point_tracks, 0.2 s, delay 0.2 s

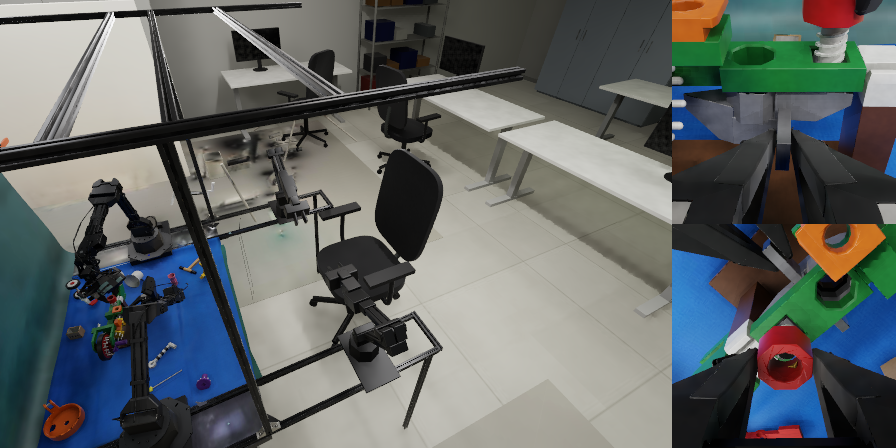R -876 288 1281, 2 78 63, -44 57 -69, 27. L -835 352 1319, -94 29 -15, -30 -60 74, 7. Camera 1182, 0 -77 -63
0: (96.1, 277.1, 1.206)
1: (116.2, 293.6, 1.297)
2: (105.1, 302.4, 1.264)
10: (158.1, 302.1, 1.336)
11: (128.0, 309.3, 1.329)
12: (126.8, 314.6, 1.309)

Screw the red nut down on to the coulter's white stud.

0: (96.9, 278.7, 1.210)
1: (113.7, 297.6, 1.292)
2: (109.0, 301.3, 1.278)
10: (158.1, 302.2, 1.336)
11: (127.9, 310.0, 1.326)
12: (127.0, 314.0, 1.311)
